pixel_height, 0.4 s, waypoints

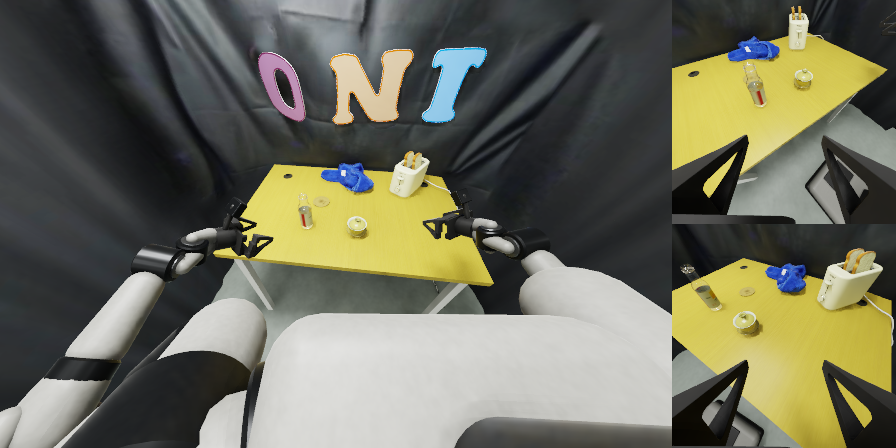R 345 450 462, -36 50 79, 91 0 41, 89. L -230 434 388, 58 50 64, 74 0 -67, 89. Base. Camera 681, 0 72 70, 100 0 0

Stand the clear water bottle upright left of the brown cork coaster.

R436220231 L261232247500500500499 B519498500
